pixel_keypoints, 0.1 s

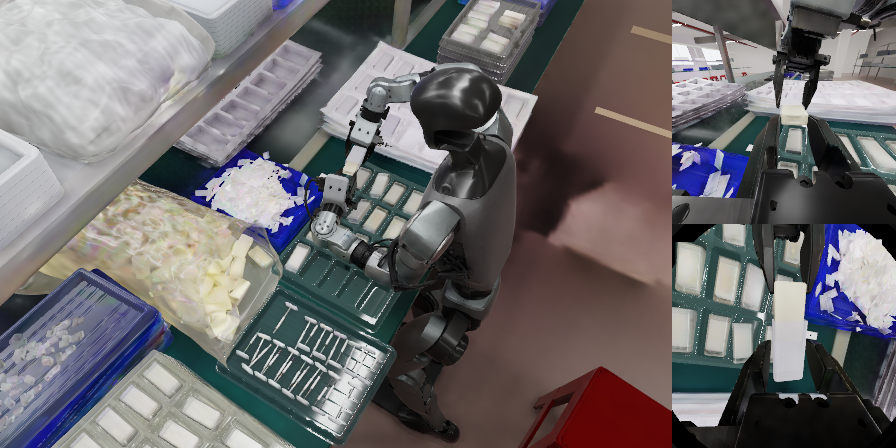R 49 -164 1328, -30 79 53, -92 -38 5, 37. L 28 -118 1287, 33 -80 51, 95 28 -16, 28. Camera 1070, 0 -60 -80

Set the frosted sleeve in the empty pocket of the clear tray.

R536334500523402501516398499 L496479509517423510509420507
